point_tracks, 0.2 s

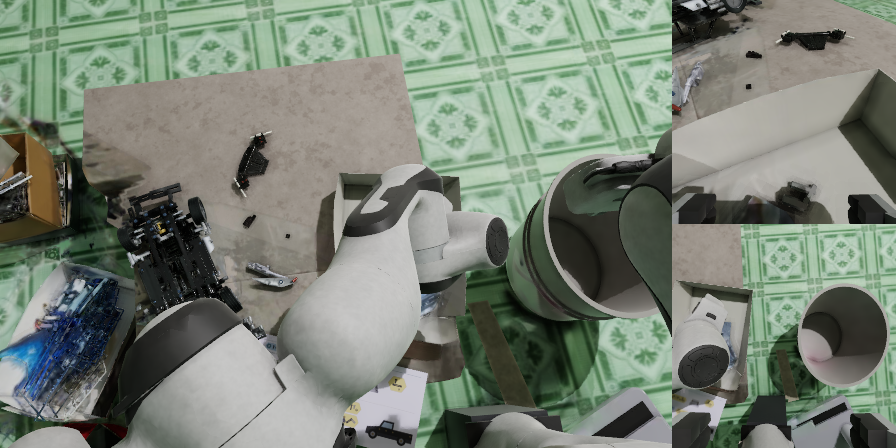R 342 -24 582, 2 28 96, 100 -9 1, 78. L 73 24 958, -56 0 83, 41 -87 27, 73. Camera 989, 0 -29 -96
0: (709.1, 160.6, 0.467)
1: (594.4, 206.7, 0.582)
2: (679.4, 199.2, 0.583)
10: (419.2, 238.5, 0.859)
11: (384.5, 215.3, 0.971)
12: (365.0, 258.8, 0.946)

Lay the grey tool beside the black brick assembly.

0: (709.0, 160.6, 0.467)
1: (594.4, 206.7, 0.582)
2: (679.3, 199.2, 0.583)
10: (419.5, 237.4, 0.857)
11: (384.5, 214.2, 0.969)
12: (365.1, 257.7, 0.944)
